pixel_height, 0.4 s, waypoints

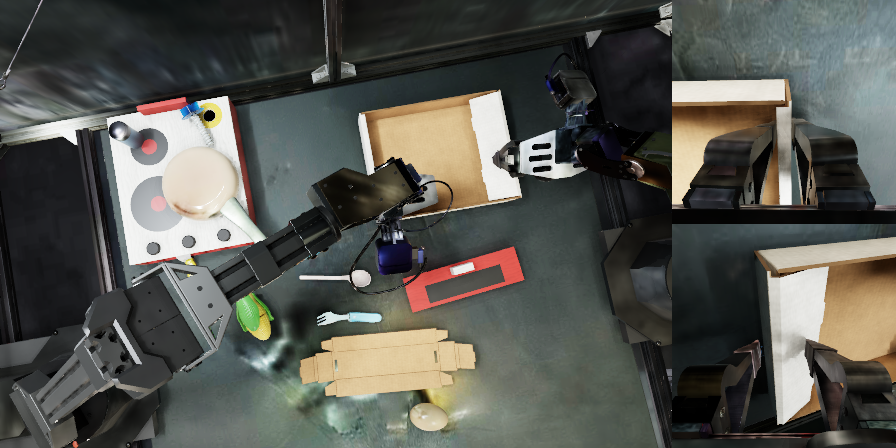R 278 719 160, -37 91 20, -93 -35 -15, 34. L 68 749 94, -1 100 0, -99 -1 -15, 8. Camera 767, 0 100 7, 100 0 0

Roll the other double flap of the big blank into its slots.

R505159032486494472480 L376201017500500500492
